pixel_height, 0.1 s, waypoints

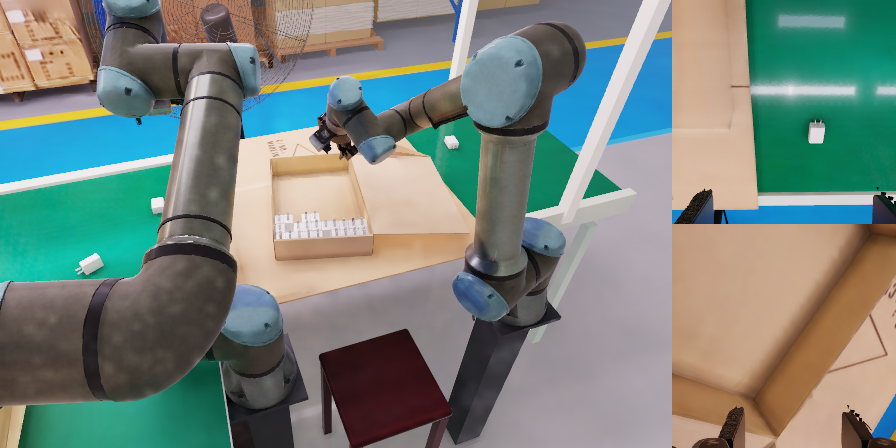R 3 741 1133, -8 82 57, -66 -47 59, 58. L -342 490 854, -18 88 44, -94 -2 -34, 88. Camera 906, 0 67 74, 100 -1 0

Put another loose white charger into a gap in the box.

R349122172503543530501
